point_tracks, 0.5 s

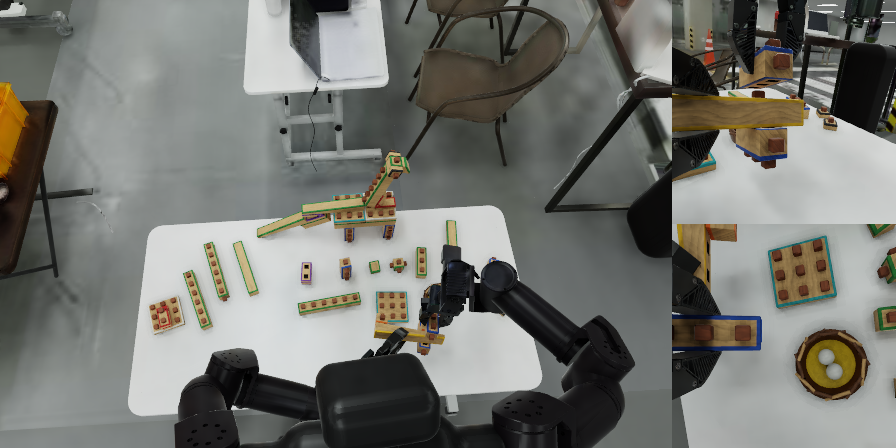R 261 262 1320, -5 54 84, 98 17 -5, 31. L 180 309 1341, 65 -46 61, -11 74 67, 31. Camera 1464, -1 -45 -89
0: (443.0, 302.9, 1.219)
1: (423.0, 319.3, 1.321)
2: (441.8, 322.7, 1.319)
10: (375.5, 364.1, 1.268)
11: (399.8, 341.8, 1.358)
12: (403.5, 331.0, 1.324)

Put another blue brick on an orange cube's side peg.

0: (441.4, 301.1, 1.227)
1: (427.0, 318.9, 1.327)
2: (434.3, 320.3, 1.327)
10: (375.2, 364.1, 1.268)
11: (400.6, 338.6, 1.348)
12: (402.0, 334.4, 1.335)
